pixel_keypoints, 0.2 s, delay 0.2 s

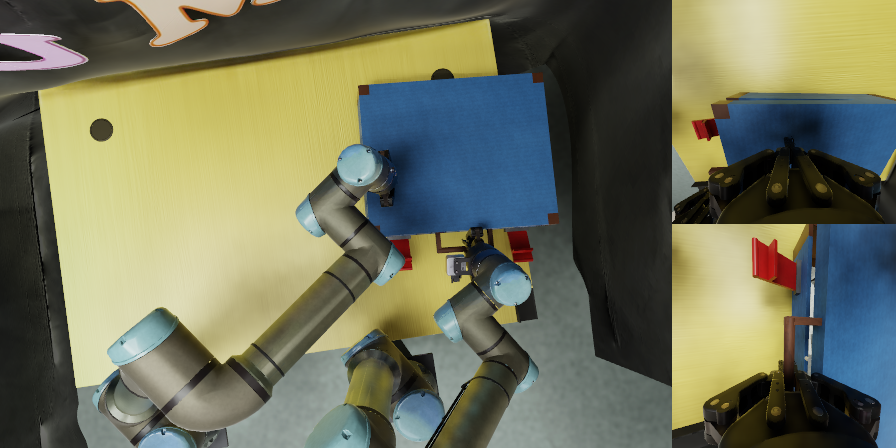R 325 53 1294, -2 -22 98, -7 -97 -22, 14. L 131 -100 1235, 30 1 96, -8 -100 4, 1. Camera 1379, 0 -4 -100

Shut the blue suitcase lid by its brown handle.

R644540501630526500630514502 L544429500555432500556441500
